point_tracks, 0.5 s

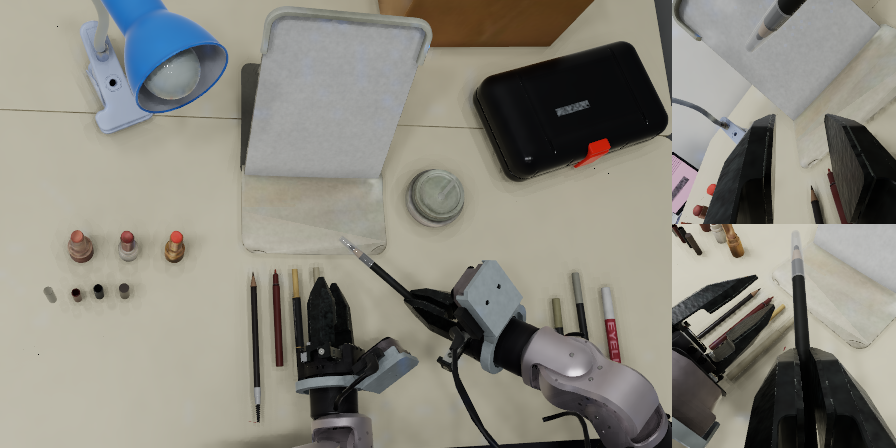R 83 79 801, -77 -33 54, 59 -69 42, 7. L -8 71 827, -5 -94 33, 42 28 86, 28. Camera 874, 23 -29 -93
0: (522.6, 349.1, 0.736)
1: (409.7, 310.5, 0.795)
2: (424.0, 291.1, 0.806)
10: (334.2, 406.3, 0.786)
11: (337.6, 295.5, 0.847)
12: (318.1, 286.0, 0.806)

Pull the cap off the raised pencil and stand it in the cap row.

0: (508.7, 334.7, 0.728)
1: (393.0, 303.1, 0.784)
2: (402.2, 287.4, 0.792)
10: (297.0, 404.8, 0.773)
11: (312.7, 285.2, 0.811)
12: (315.2, 283.9, 0.763)
